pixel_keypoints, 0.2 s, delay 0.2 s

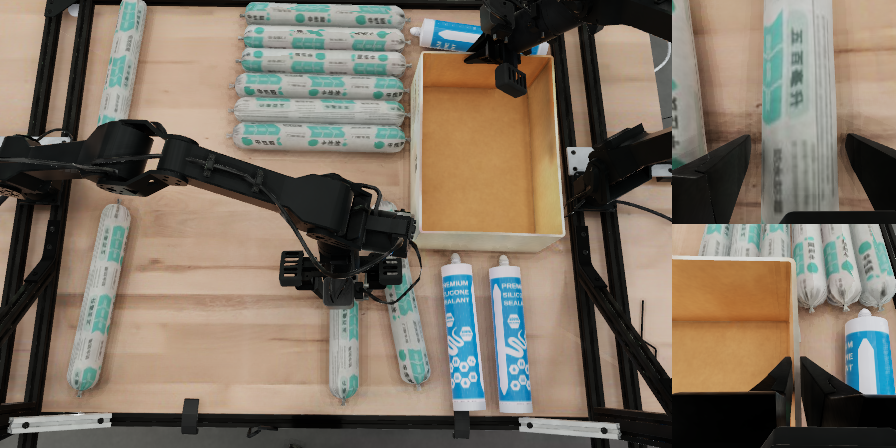R 217 -270 914, -63 17 75, 4 -97 25, 3. L 13 110 895, 8 63 77, -100 2 8, 63. Camera 915, 1 -25 -97

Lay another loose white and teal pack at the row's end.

R700203500633259501633244499 L504535500502603497515604503
